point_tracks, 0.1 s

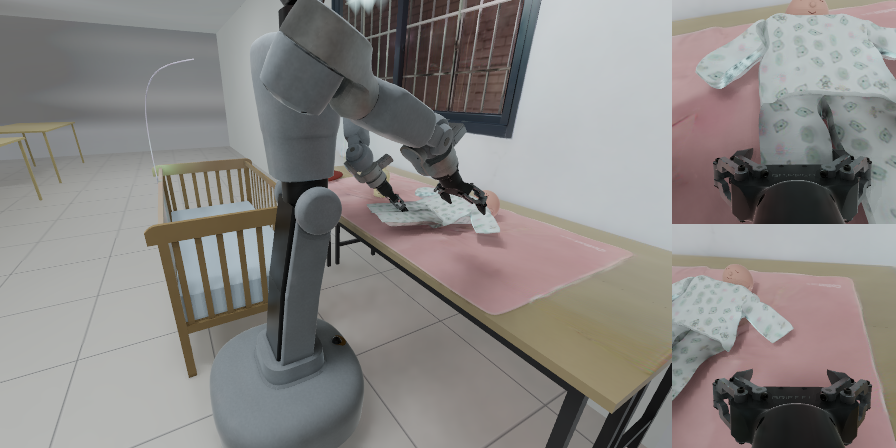R 359 -43 851, 58 50 64, 56 32 -76, 101. L 275 -44 1227, 65 63 42, 19 39 -90, 101. Camera 451, 0 -93 -38
0: (452.3, 182.6, 0.774)
1: (448.9, 202.5, 0.897)
2: (488.0, 215.0, 0.805)
10: (388.2, 192.3, 1.177)
11: (412.3, 218.7, 1.172)
12: (400.1, 207.6, 1.281)

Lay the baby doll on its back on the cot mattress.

0: (452.4, 182.5, 0.774)
1: (448.8, 202.4, 0.897)
2: (488.2, 215.0, 0.804)
10: (389.3, 193.8, 1.179)
11: (413.4, 220.2, 1.174)
12: (401.1, 208.9, 1.284)
